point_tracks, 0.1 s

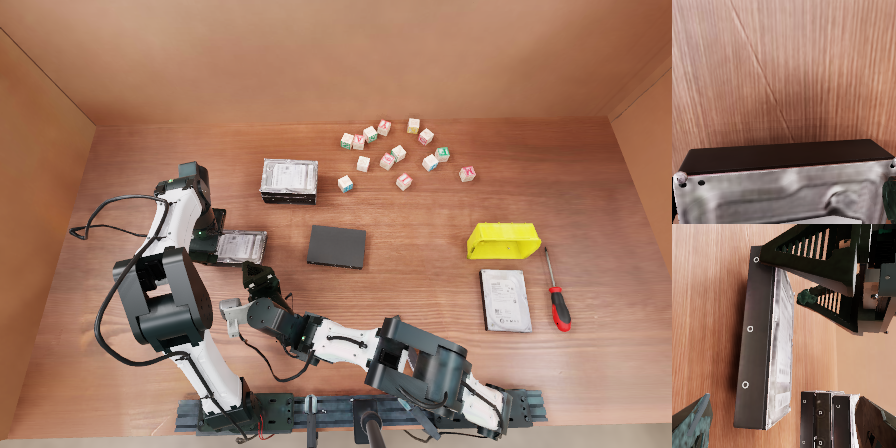R -197 120 817, -59 -52 62, -1 -76 -65, 70. L -307 53 883, -13 47 87, 2 -88 48, 89. Camera 881, 0 -38 -92
0: (275.6, 311.5, 0.743)
1: (253.1, 289.1, 0.846)
2: (246.5, 262.9, 0.788)
10: (202.2, 222.5, 0.779)
11: (215.7, 225.9, 0.910)
12: (207.3, 266.2, 0.857)

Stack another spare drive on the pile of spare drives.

0: (274.9, 307.4, 0.752)
1: (252.6, 285.3, 0.854)
2: (246.4, 259.2, 0.796)
10: (208.7, 222.5, 0.804)
11: (221.5, 232.9, 0.932)
12: (211.7, 269.1, 0.869)
